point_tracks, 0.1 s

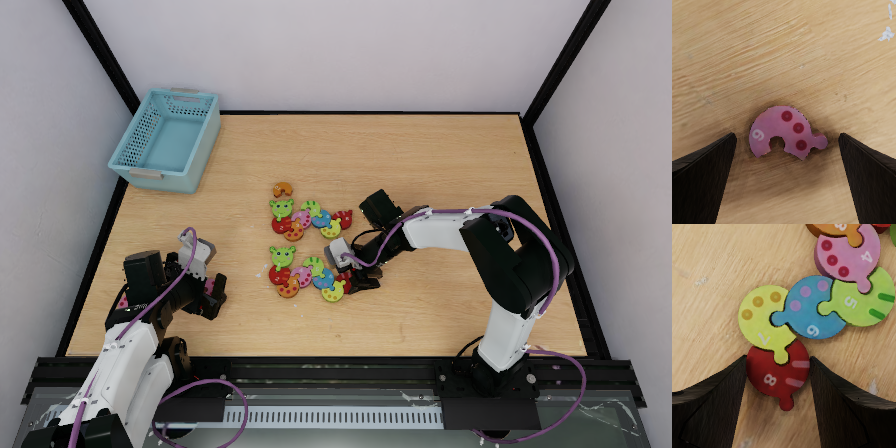R 24 131 884, -71 57 41, -39 -81 44, 49. L -291 146 872, 30 -21 93, 90 38 -20, 84. Camera 849, 0 -50 -86
0: (386.6, 253.2, 0.834)
1: (352.6, 294.8, 0.868)
2: (340.4, 268.2, 0.899)
10: (170.4, 311.0, 0.760)
11: (226.9, 298.4, 0.862)
12: (188.3, 279.5, 0.883)

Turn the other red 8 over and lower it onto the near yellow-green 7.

0: (385.8, 254.0, 0.833)
1: (351.6, 295.5, 0.865)
2: (339.7, 270.6, 0.894)
10: (170.4, 311.0, 0.760)
11: (227.0, 298.5, 0.862)
12: (188.1, 279.4, 0.883)
